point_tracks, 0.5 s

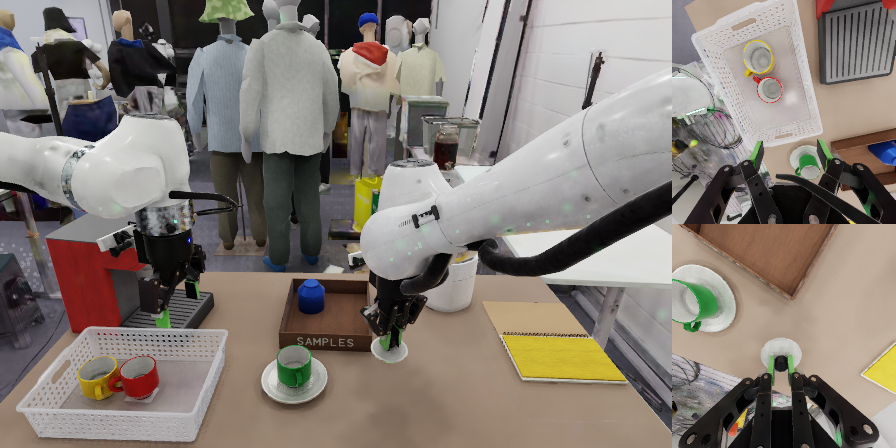R 102 215 795, -4 90 44, 87 -18 46, 21. L -278 157 759, -2 92 40, 26 -38 89, 80. Camera 624, 1 -92 -40
0: (397.4, 285.6, 0.742)
1: (381.5, 342.7, 0.785)
2: (399.4, 335.9, 0.804)
10: (170.9, 252.1, 0.711)
11: (195.5, 297.0, 0.804)
12: (162.4, 329.0, 0.715)

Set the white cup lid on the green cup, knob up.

0: (358.2, 288.0, 0.727)
1: (347.6, 342.2, 0.780)
2: (356.9, 338.8, 0.789)
10: (170.9, 252.0, 0.711)
11: (195.5, 297.0, 0.803)
12: (162.5, 328.8, 0.715)
